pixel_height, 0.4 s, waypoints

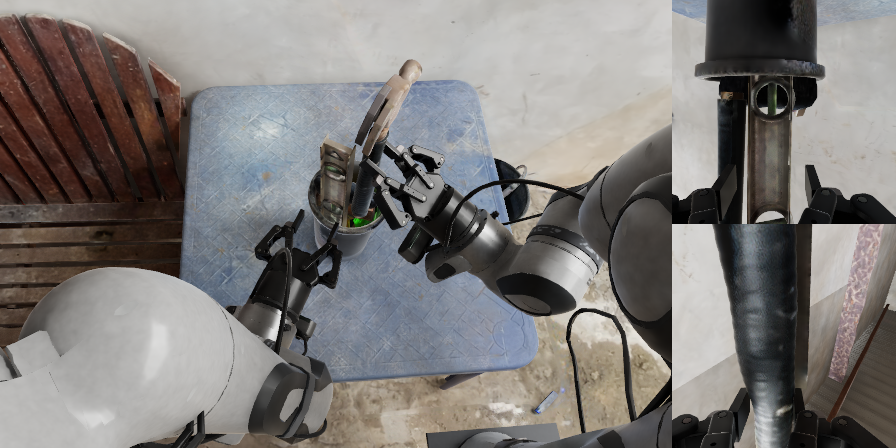R 83 570 373, -79 -39 47, -52 3 -85, 38. L 2 715 332, 38 6 92, -93 0 38, 58. Camera 1005, 4 91 42, 100 -5 0

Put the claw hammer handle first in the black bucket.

R374158418502502500462 L318223290500500500499
